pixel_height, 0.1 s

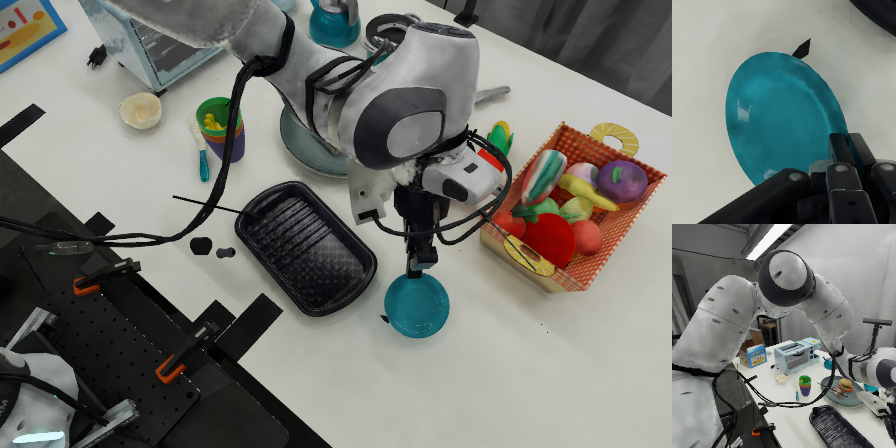R 114 615 240, 1 91 -42, -4 42 91, 6. Camera 691, -1 89 46, 100 1 0

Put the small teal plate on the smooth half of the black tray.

R415269074500501499494
